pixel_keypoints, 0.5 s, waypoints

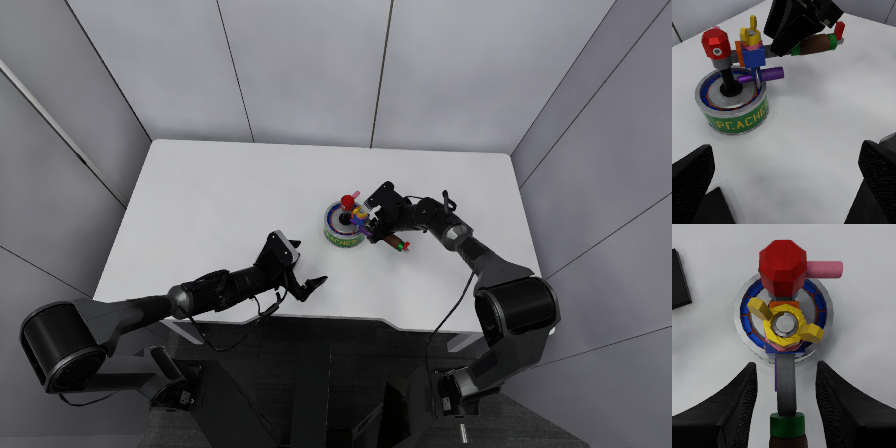R 95 -6 919, -45 6 89, 66 -65 38, 38. L -64 88 832, 68 -16 72, 59 71 -40, 99. Camera 936, 2 -49 -87

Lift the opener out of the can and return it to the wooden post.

R556492536521510530537486533 L429579498487589496458528499
